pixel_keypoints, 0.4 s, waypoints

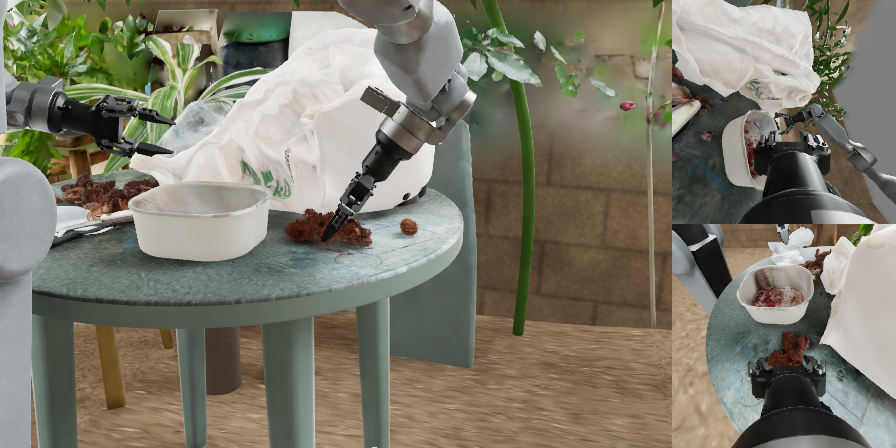R -15 13 1137, -59 77 25, 12 -22 97, 83. L -277 -144 1132, 98 21 7, 21 -80 -56, 53. Camera 359, 0 -96 -29

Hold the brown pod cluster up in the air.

R532430501485526499493504503 L262347500335343501332396499
